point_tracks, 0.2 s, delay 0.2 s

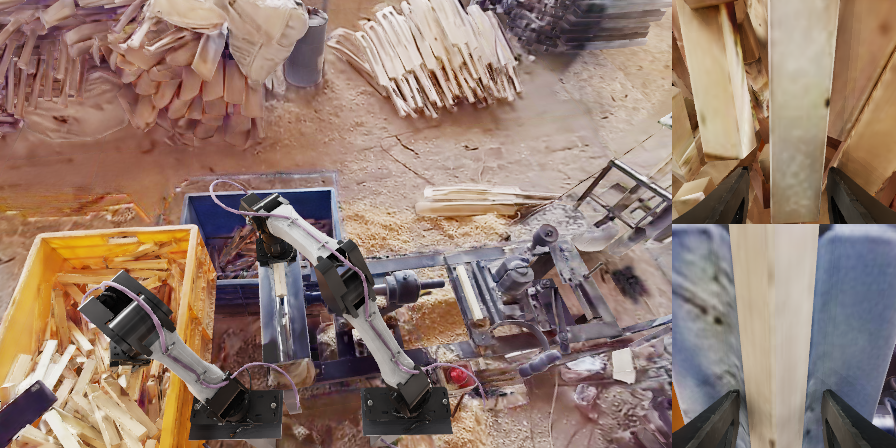R -156 109 1061, -3 57 82, 98 -13 12, 42. L -551 375 1001, -50 75 43, 78 18 60, 39. Camera 1616, 3 -57 -82
0: (274.8, 240.1, 0.962)
1: (267.8, 265.0, 1.057)
2: (290.5, 261.9, 1.064)
10: (137.0, 339.4, 0.950)
11: (136.5, 367.8, 1.019)
12: (111.1, 368.9, 0.983)

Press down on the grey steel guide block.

0: (274.1, 241.4, 0.965)
1: (269.9, 265.7, 1.060)
2: (287.1, 263.3, 1.066)
10: (137.2, 340.7, 0.952)
11: (134.9, 369.0, 1.018)
12: (115.5, 369.9, 0.991)
